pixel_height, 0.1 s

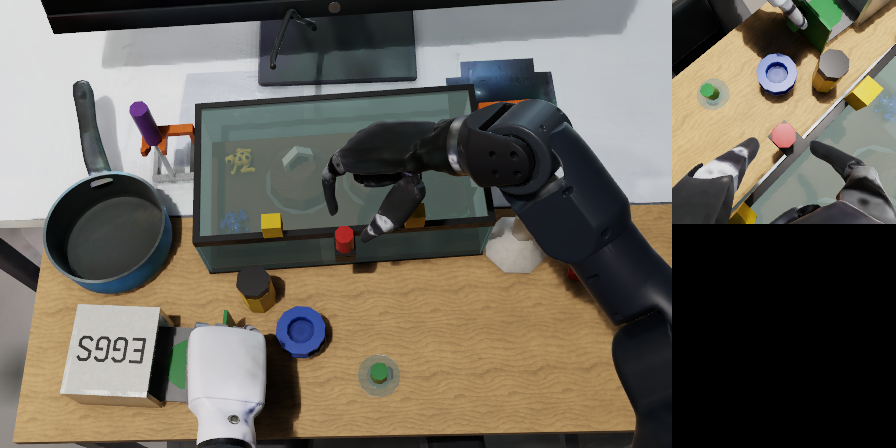R -10 720 321, -33 87 -38, -75 1 67, 38, tips 16 90 172, 17 143 187, 0 93 117, -19 97 120, -36 103 117. L -146 832 197, -20 93 32, 12 -31 94, 18, tips -2 98 162, -2 138 174, 10 97 112, 24 100 112, 41 104 109. Camera 874, -3 91 40, 100 4 0

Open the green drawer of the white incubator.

R350222154500500500507t500500500i500500500 L239358043500501500521t500499500
